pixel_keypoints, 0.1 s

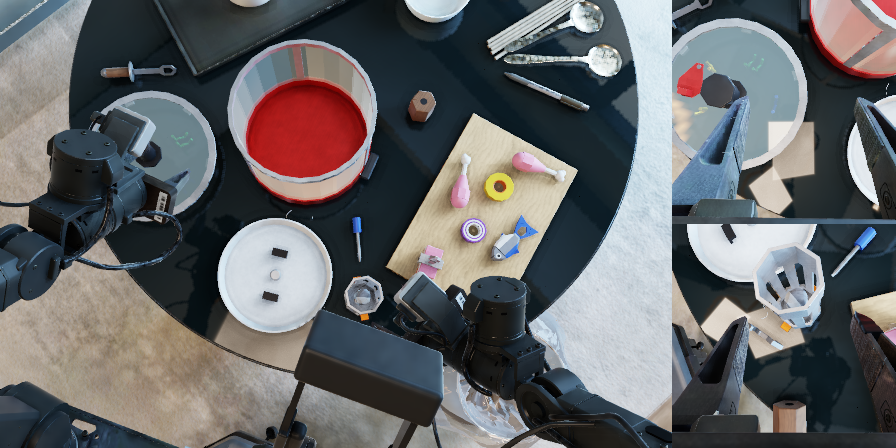R 80 111 808, -58 -27 77, 67 -70 25, 62. L -224 -76 781, 27 -45 85, 91 42 -7, 64. Camera 960, 0 -16 -99

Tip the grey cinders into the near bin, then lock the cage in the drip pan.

R621680504534662505573584500 L271471500357433500296390500
